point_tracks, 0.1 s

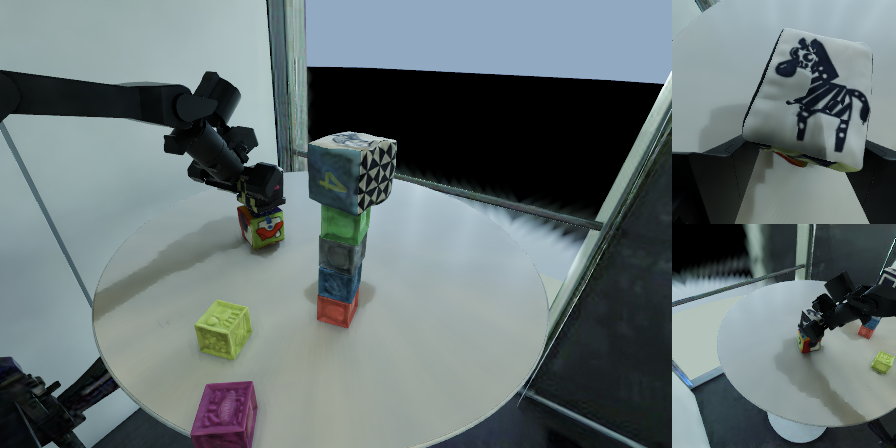R -174 -65 632, 26 41 88, 89 24 -38, 61. Camera 388, 3 -87 -49
0: (216.9, 158.2, 0.527)
1: (236.7, 188.9, 0.647)
2: (267.6, 196.8, 0.616)

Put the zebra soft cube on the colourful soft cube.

0: (216.1, 159.8, 0.529)
1: (236.3, 190.0, 0.649)
2: (266.4, 197.7, 0.620)
